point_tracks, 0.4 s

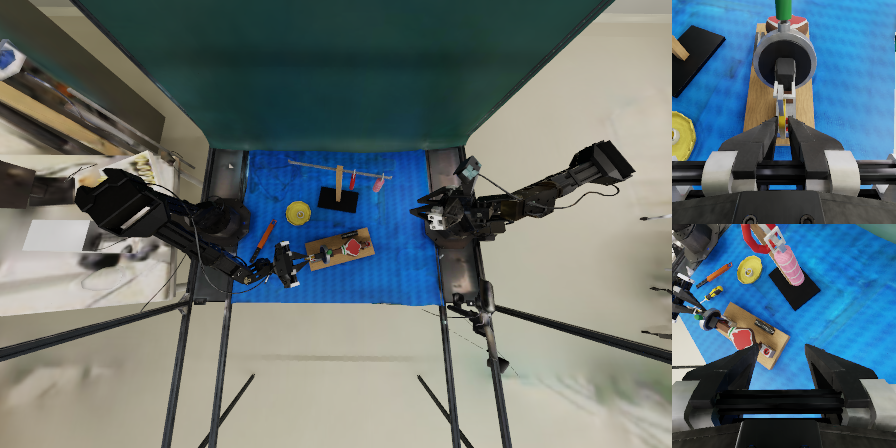R 240 -53 555, -68 -10 73, 63 -59 51, 49. L -108 128 687, 76 -12 63, 28 95 -16, 5. Camera 802, 0 -20 -98
0: (465.3, 207.4, 0.468)
1: (412.4, 212.6, 0.538)
2: (422.0, 199.8, 0.573)
10: (274.6, 267.7, 0.611)
11: (307.4, 262.4, 0.685)
12: (305.7, 255.7, 0.689)

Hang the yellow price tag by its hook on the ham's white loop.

0: (465.3, 207.3, 0.468)
1: (412.4, 212.6, 0.537)
2: (422.0, 199.7, 0.573)
10: (278.1, 267.7, 0.612)
11: (310.3, 261.9, 0.686)
12: (309.0, 256.6, 0.690)
